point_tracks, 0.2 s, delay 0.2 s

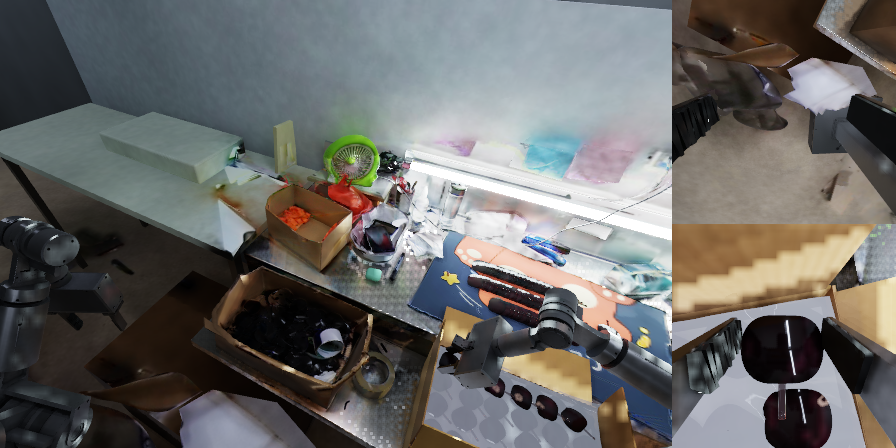R 293 356 840, -42 49 77, 57 -52 64, 57. L -556 236 752, -2 74 67, 100 2 1, 96. Base. Camera 832, 3 -76 -65
0: (482.7, 351.5, 0.748)
1: (442.3, 371.7, 0.816)
2: (452.4, 348.4, 0.865)
10: (72.3, 294.0, 0.671)
11: (124.4, 324.7, 0.753)
12: (74.8, 323.8, 0.752)
base: (0.000, 0.000, 0.000)

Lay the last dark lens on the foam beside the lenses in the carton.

0: (482.0, 352.8, 0.752)
1: (442.2, 372.0, 0.821)
2: (451.7, 350.2, 0.867)
10: (72.2, 294.0, 0.671)
11: (124.3, 324.7, 0.752)
12: (74.8, 323.8, 0.752)
